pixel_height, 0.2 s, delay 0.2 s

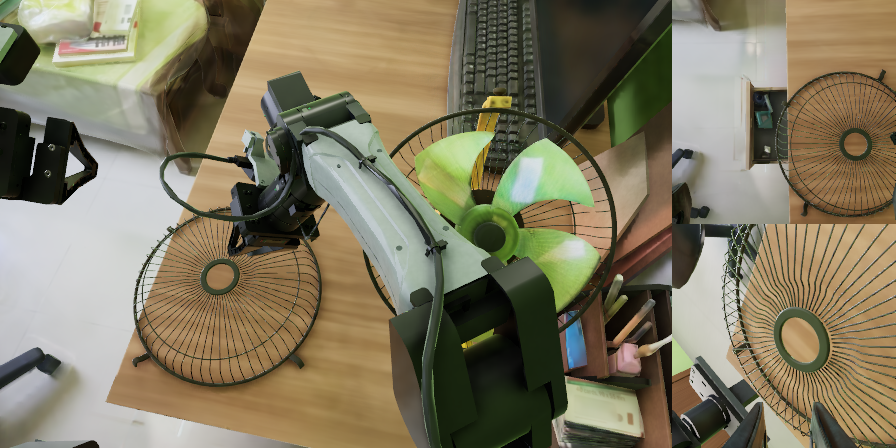R -118 544 255, -60 78 -16, 75 62 24, 24. L -279 357 256, 8 88 47, 98 0 -19, 98. Camera 674, 0 88 47, 100 0 0

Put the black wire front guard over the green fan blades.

R221262087490490516499
